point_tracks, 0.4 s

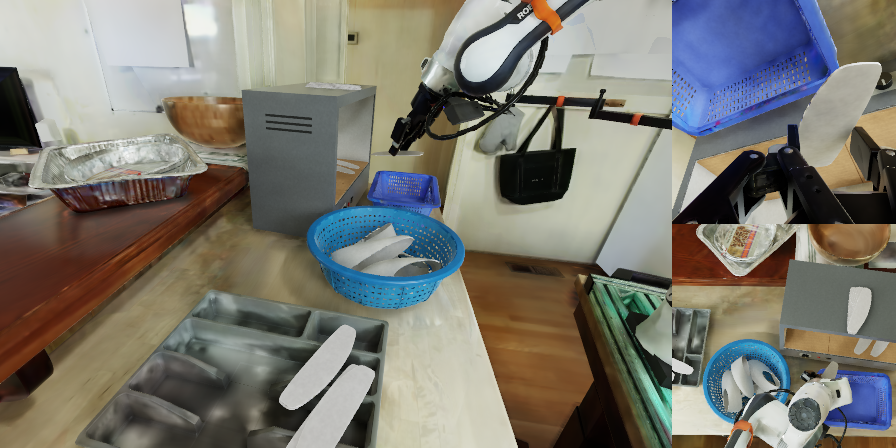R 158 -187 815, -36 64 67, -68 31 -66, 40. Camera 401, 4 -90 -44
0: (425.3, 107.0, 0.734)
1: (405.4, 147.6, 0.834)
2: (392.3, 151.3, 0.795)

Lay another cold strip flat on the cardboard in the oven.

0: (390.3, 134.2, 0.806)
1: (369.1, 163.2, 0.908)
2: (358.2, 166.4, 0.875)
